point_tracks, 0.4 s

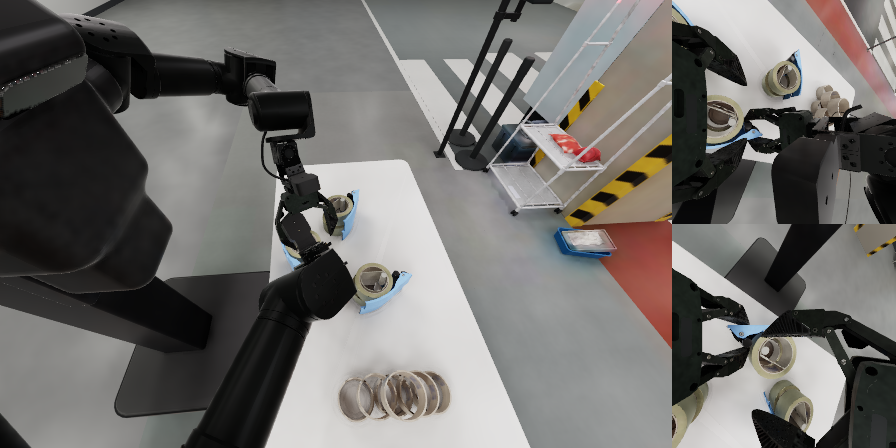R -90 125 671, -31 16 94, 82 -46 35, 41. L -54 65 638, 26 90 36, -88 37 -30, 95. Camera 717, 0 -60 -80
0: (313.1, 269.4, 0.558)
1: (294.3, 274.5, 0.660)
2: (313.0, 263.0, 0.681)
10: (301.9, 206.8, 0.595)
11: (295.9, 257.1, 0.621)
12: (334.8, 239.8, 0.655)

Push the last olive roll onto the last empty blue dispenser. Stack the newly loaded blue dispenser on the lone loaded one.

0: (314.2, 273.1, 0.570)
1: (301.8, 273.6, 0.679)
2: (307.8, 269.9, 0.686)
10: (301.5, 188.5, 0.616)
11: (295.6, 238.0, 0.642)
12: (333.3, 222.2, 0.677)
